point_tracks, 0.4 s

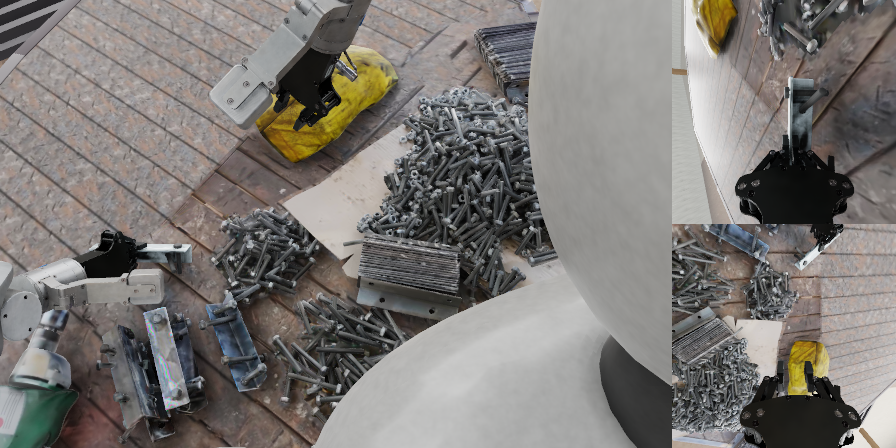R -52 -136 670, -30 40 87, -74 -67 5, 25. L -315 40 896, 35 -25 90, -1 96 27, 3. Camera 811, 0 -56 -83
0: (320.4, 42.0, 0.565)
1: (306.2, 122.5, 0.668)
2: (278.7, 97.7, 0.671)
10: (81.6, 273.9, 0.787)
11: (139.3, 256.0, 0.899)
12: (138.1, 242.4, 0.892)

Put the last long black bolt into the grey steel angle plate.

0: (320.5, 41.9, 0.566)
1: (306.3, 122.6, 0.669)
2: (278.8, 97.6, 0.671)
10: (82.3, 264.4, 0.791)
11: (139.8, 256.0, 0.904)
12: (139.4, 243.8, 0.901)
